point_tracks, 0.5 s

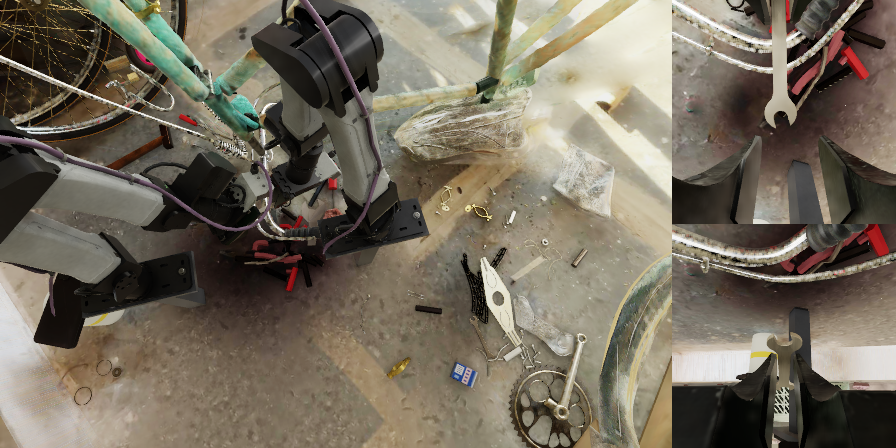R -135 -54 833, -29 46 84, 55 80 -24, 14. L -216 -2 796, 38 5 92, 55 79 -27, 47. Camera 988, 0 -29 -96
0: (286.9, 170.9, 0.733)
1: (274.2, 195.2, 0.838)
2: (281.6, 206.6, 0.829)
10: (199.2, 219.9, 0.685)
11: (246.0, 235.4, 0.787)
12: (231.6, 211.4, 0.805)

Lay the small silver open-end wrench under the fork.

0: (286.8, 171.0, 0.733)
1: (275.7, 197.6, 0.836)
2: (280.1, 204.3, 0.831)
10: (215.4, 209.5, 0.698)
11: (261.4, 223.2, 0.798)
12: (247.0, 200.0, 0.815)
